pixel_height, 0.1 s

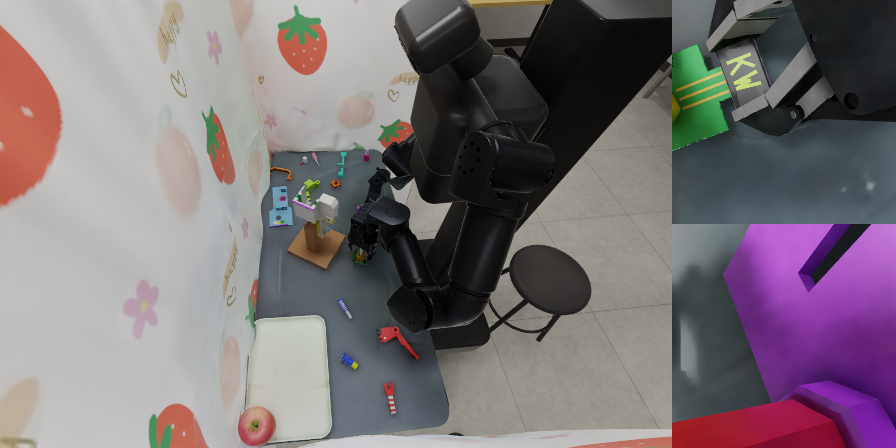R 98 934 568, -18 72 -67, 97 0 -25, 38. L 84 916 509, 1 100 -1, 81 -1 -59, 48. Camera 956, 0 83 56, 100 0 0

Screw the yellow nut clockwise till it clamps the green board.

R365240021500500500462 L361253041500500500501
